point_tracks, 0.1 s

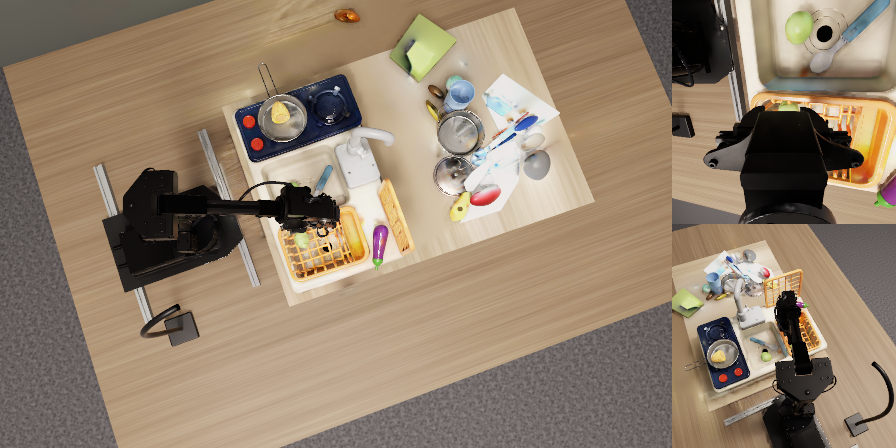R -63 2 1095, -28 14 95, 92 -25 31, 36. Camera 1243, 1 -12 -99
0: (318.7, 214.9, 0.981)
1: (289.6, 228.4, 1.087)
2: (316.7, 221.3, 1.103)

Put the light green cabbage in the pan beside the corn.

0: (321.7, 220.2, 0.980)
1: (291.3, 234.8, 1.083)
2: (318.2, 227.9, 1.102)
